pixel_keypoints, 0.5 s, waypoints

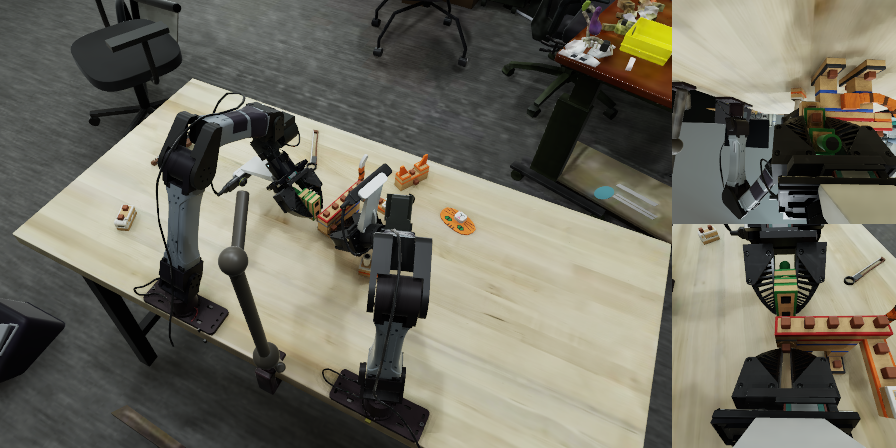R 1 11 1251, -67 -13 73, 65 -59 49, 13. L -59 -37 1271, 57 79 24, 63 -60 50, 31. Camera 1064, 0 -63 -78

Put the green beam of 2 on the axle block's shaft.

R536518500498511502503503497 L448421508478478507472484520
